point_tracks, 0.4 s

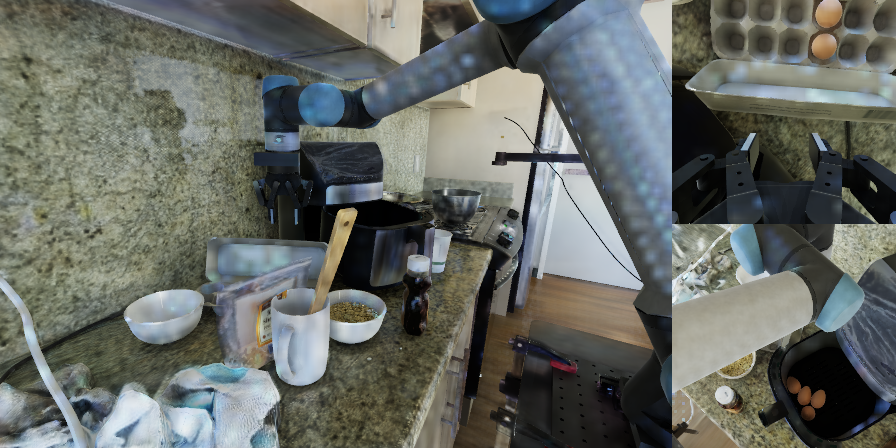R -122 -18 773, -2 95 32, -100 -2 1, 46. Camera 357, 1 -97 -25
0: (283.1, 165.6, 0.735)
1: (298.6, 216.7, 0.773)
2: (270.9, 216.0, 0.774)

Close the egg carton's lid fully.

0: (271.5, 171.9, 0.754)
1: (287.8, 221.7, 0.788)
2: (261.2, 220.9, 0.794)
